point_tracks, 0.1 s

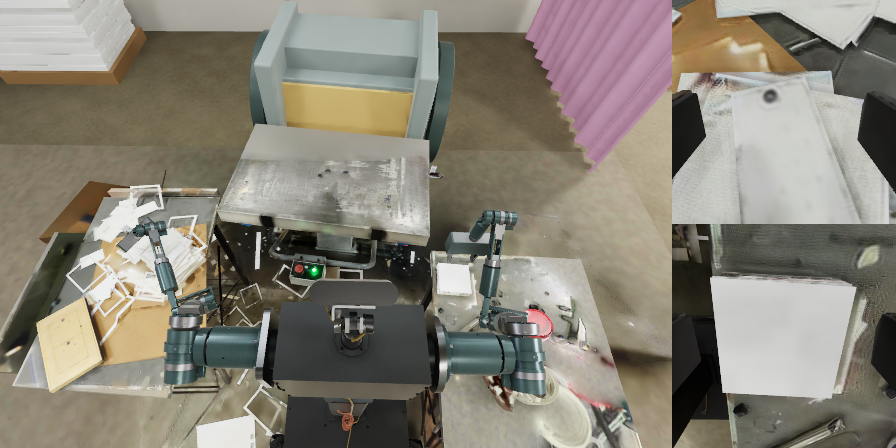R 474 130 1327, 1 54 84, 100 3 -3, 80. L -849 57 1463, -55 12 83, 53 -72 45, 73. Camera 1320, -1 -54 -84
0: (470.5, 242.6, 1.225)
1: (447.2, 257.7, 1.328)
2: (473.7, 258.6, 1.325)
10: (136.2, 235.0, 1.364)
11: (142.7, 229.5, 1.485)
12: (125.1, 245.9, 1.442)

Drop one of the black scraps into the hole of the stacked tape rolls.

0: (470.5, 242.7, 1.225)
1: (447.2, 257.7, 1.328)
2: (473.7, 258.6, 1.325)
10: (131.9, 229.8, 1.324)
11: (138.6, 224.3, 1.444)
12: (120.2, 241.0, 1.401)
